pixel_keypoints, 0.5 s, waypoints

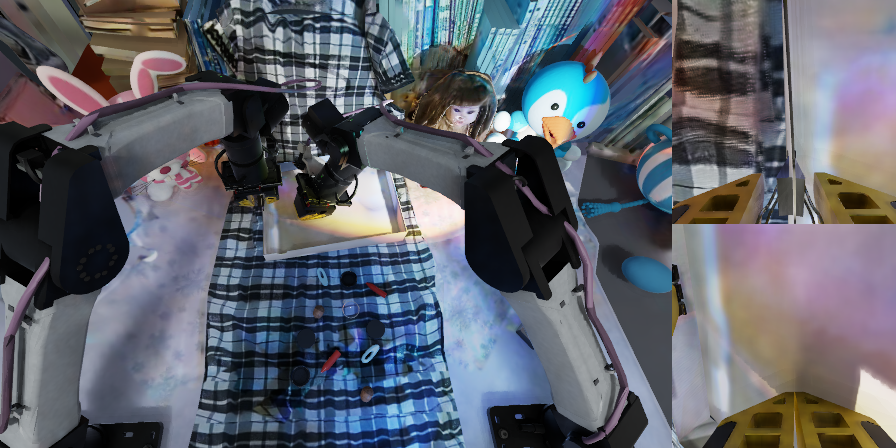R -64 -18 646, -52 53 67, 79 1 61, 0. L -152 -49 639, -4 49 87, 98 -14 12, 25. Camera 574, 2 -47 -88

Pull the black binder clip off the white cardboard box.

R504447530472501529480501527 L411395477433453482416457484
